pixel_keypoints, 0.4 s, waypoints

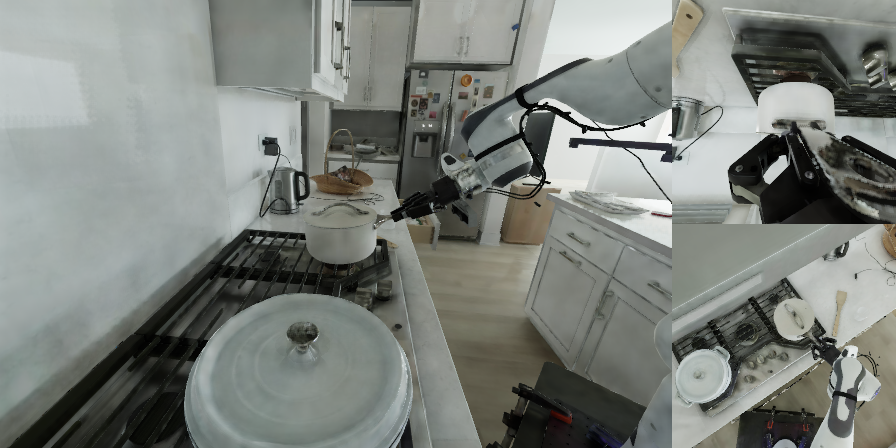R 165 -23 810, -86 46 21, -5 35 -94, 23. Camera 426, 3 -94 -35

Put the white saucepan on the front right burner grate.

R602460501560488484561491511
